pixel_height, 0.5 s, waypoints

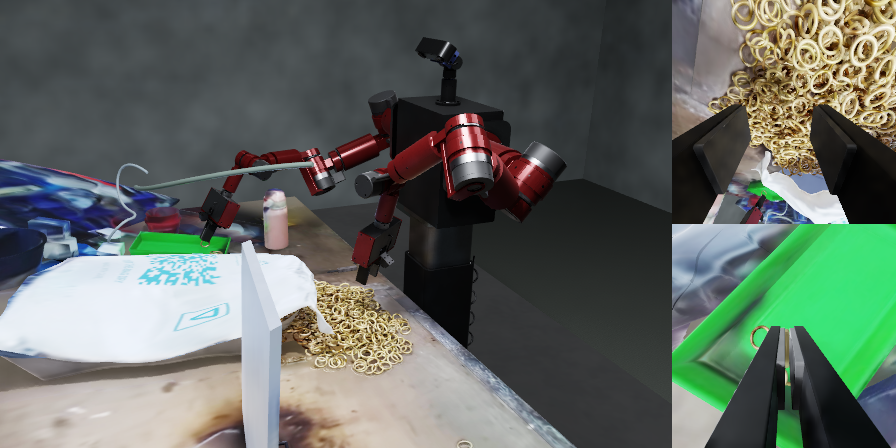R -416 775 2007, -45 86 -23, -52 -4 86, 3. L 80 707 1565, -21 97 15, -52 2 -85, 44. Camera 847, 0 34 94, 100 0 0

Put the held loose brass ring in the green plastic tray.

R204241055501500500497 L368274140500499500499
